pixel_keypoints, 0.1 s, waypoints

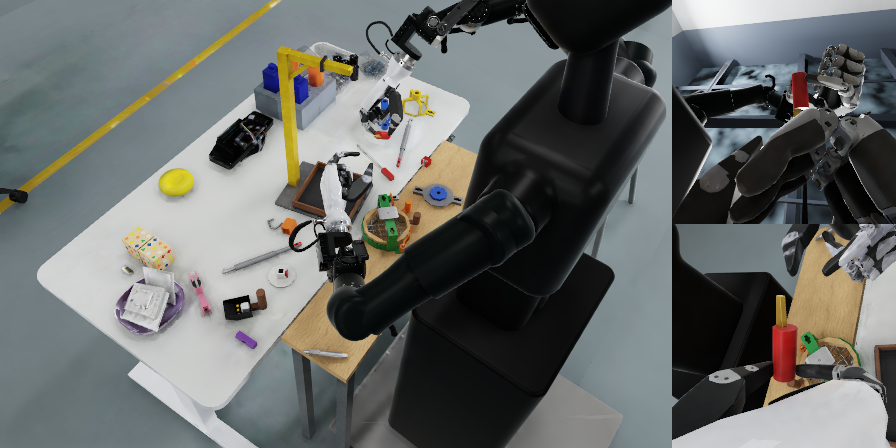R 112 -201 1278, 12 99 2, -84 9 54, 16, tips -15 125 191, -16 170 200, -26 128 150, -48 134 143, -69 139 137. L 61 -140 1230, 68 -73 5, -70 -63 34, 33, tips 57 128 192, 60 184 201, 60 135 146, 80 139 136, 101 145 128. Camera 1143, 0 -62 -78

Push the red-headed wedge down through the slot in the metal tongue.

R543289499553367503545369497t500500500i500500500 L484437494520376502536405504t500502500i500498500
